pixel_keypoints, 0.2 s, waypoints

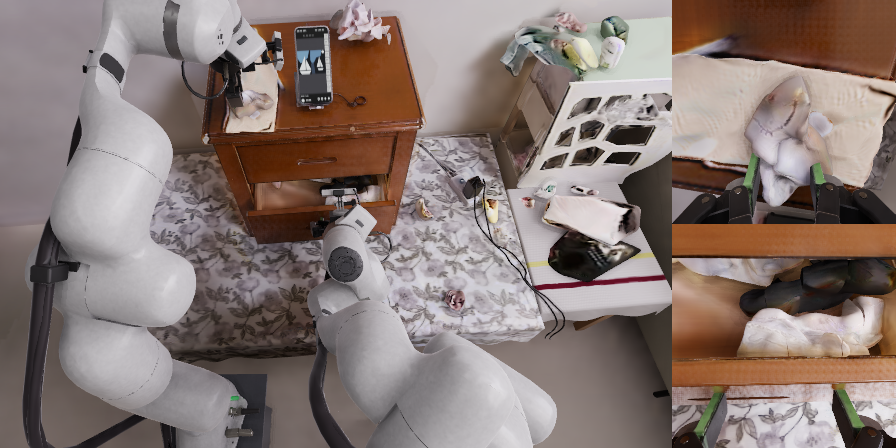R 9 -13 1108, -3 -27 96, 100 -9 1, 90. L -219 -283 911, -4 37 93, 16 92 -36, 45. Camera 1187, -1 -48 -87

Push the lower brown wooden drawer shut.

R502490522479472516519467518 L391255501405343494403287509
